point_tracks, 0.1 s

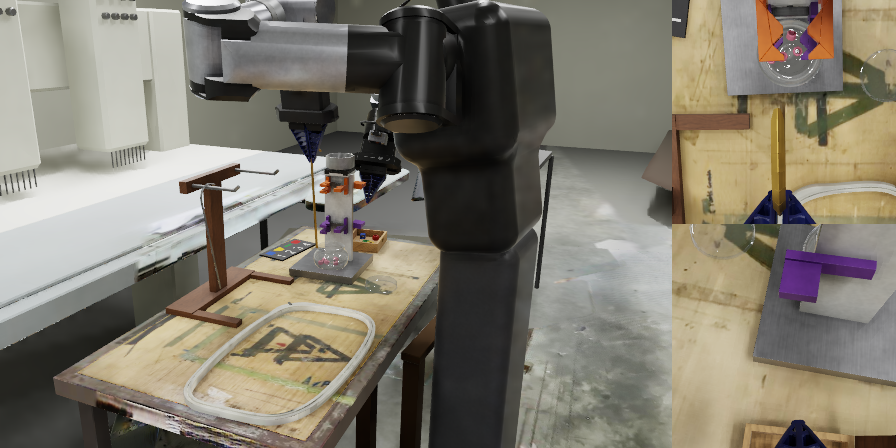R 76 -61 1410, -19 88 -43, -98 -15 13, 0. L -47 -132 1168, 10 85 52, 93 11 -36, 5. Camera 497, 0 -95 -30
0: (376.3, 156.8, 1.462)
1: (372.2, 199.2, 1.409)
2: (363.9, 198.0, 1.412)
10: (304.1, 98.9, 1.105)
11: (317.8, 157.6, 1.163)
12: (306.3, 156.8, 1.172)

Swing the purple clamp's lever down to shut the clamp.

0: (377.4, 157.9, 1.462)
1: (372.2, 199.7, 1.406)
2: (363.9, 198.4, 1.409)
10: (309.8, 97.0, 1.119)
11: (321.1, 155.8, 1.175)
12: (311.8, 155.1, 1.182)
